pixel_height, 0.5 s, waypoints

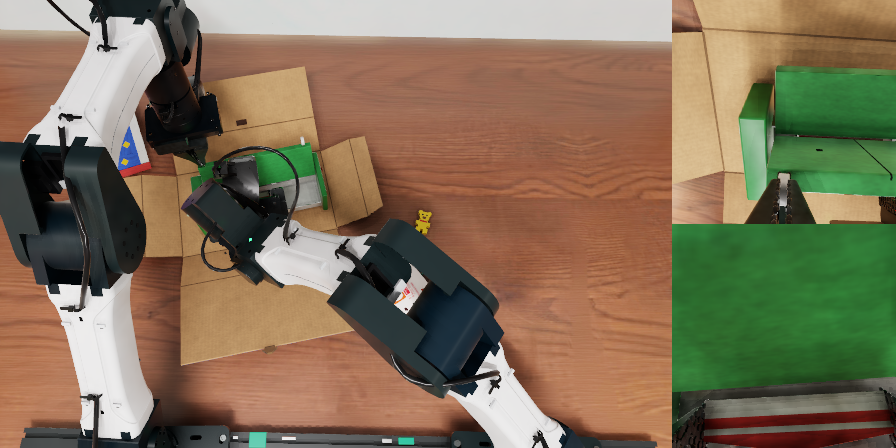R -156 718 344, -19 69 70, 97 2 24, 83. L -216 633 381, 4 99 -11, 97 -1 23, 5. Camera 750, -1 92 39, 100 1 0

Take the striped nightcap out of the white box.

R301195108502457503485 L200158116500499500495
